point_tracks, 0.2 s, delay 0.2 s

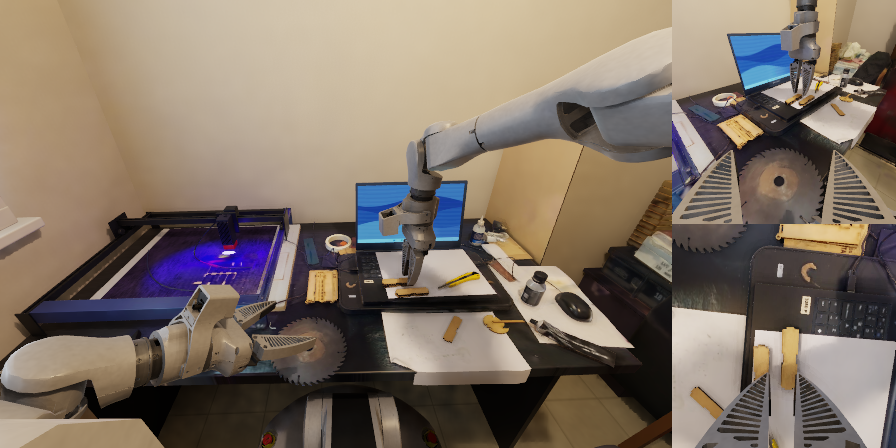R 202 144 752, 1 87 49, -12 -48 87, 32. L -92 199 545, 63 9 77, 71 34 -62, 119. Base. Camera 571, -2 -87 -49
0: (414.5, 239.2, 0.693)
1: (412.3, 282.1, 0.729)
2: (405.6, 269.9, 0.774)
10: (235.5, 336.7, 0.453)
11: (312.8, 343.8, 0.502)
12: (270.8, 304.7, 0.588)
base: (0.000, 0.000, 0.000)

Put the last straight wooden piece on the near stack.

0: (433.8, 245.0, 0.658)
1: (432.8, 289.6, 0.694)
2: (420.5, 276.8, 0.738)
10: (235.6, 336.5, 0.453)
11: (312.8, 343.8, 0.502)
12: (270.8, 304.8, 0.588)
